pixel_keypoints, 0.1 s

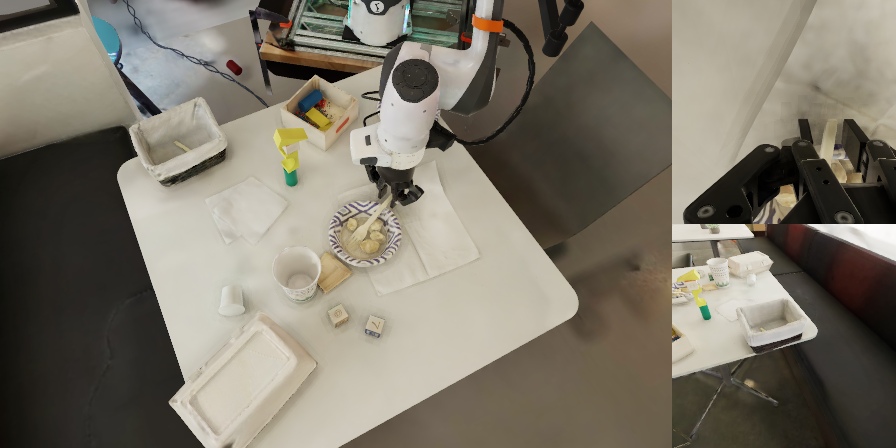R 111 -56 973, -1 45 89, 74 61 -30, 30. Camera 890, 0 -45 -89

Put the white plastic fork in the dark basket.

R559415500544452500562473499
